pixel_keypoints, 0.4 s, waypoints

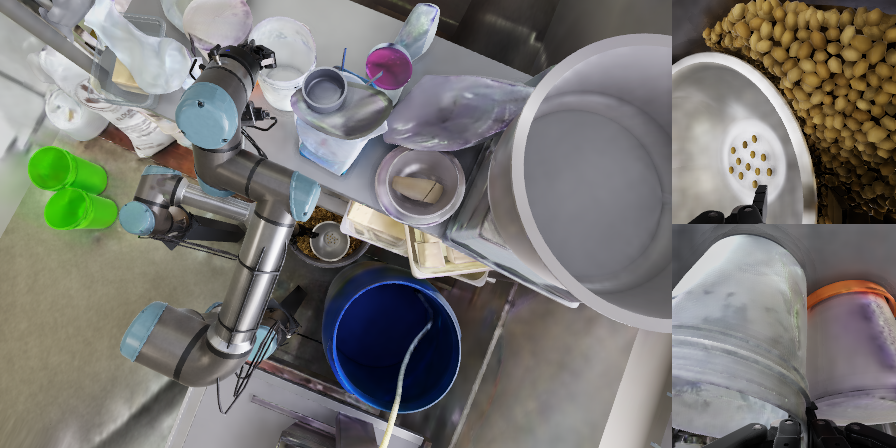R -181 -373 582, -1 -75 66, -100 1 0, 7. L -133 53 1710, 59 13 80, -68 -46 58, 50. Camera 1187, 0 -9 -100

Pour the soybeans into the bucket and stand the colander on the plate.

R402269501420236500411237500 L467509508478511501481515515
